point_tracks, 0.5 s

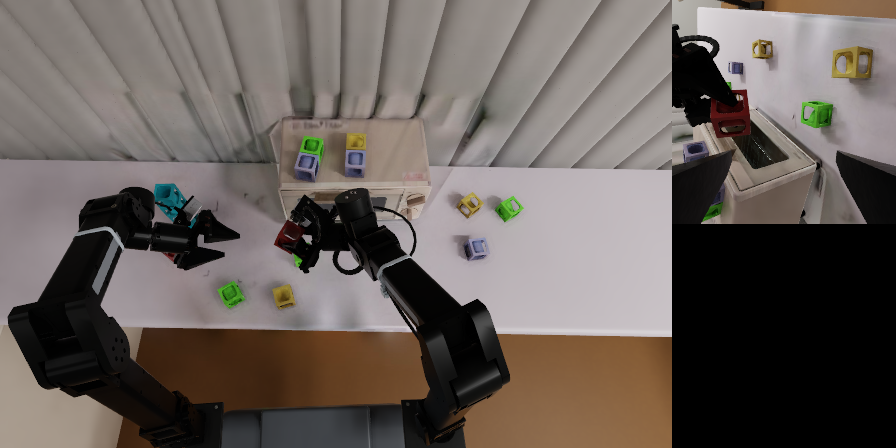R -95 31 811, -85 3 53, -37 68 -63, 45. L -230 46 794, 81 15 57, -56 50 66, 84. Camera 960, 0 -41 -91
0: (339.3, 237.6, 0.748)
1: (298.2, 228.0, 0.832)
2: (284.9, 249.2, 0.791)
10: (165.8, 238.5, 0.725)
11: (217.8, 256.6, 0.828)
12: (236.1, 234.0, 0.759)

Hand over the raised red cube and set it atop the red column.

0: (325.6, 241.3, 0.764)
1: (279.8, 239.4, 0.831)
2: (272.9, 254.9, 0.800)
10: (174.1, 239.8, 0.738)
11: (229.3, 259.2, 0.829)
12: (242.3, 233.3, 0.757)
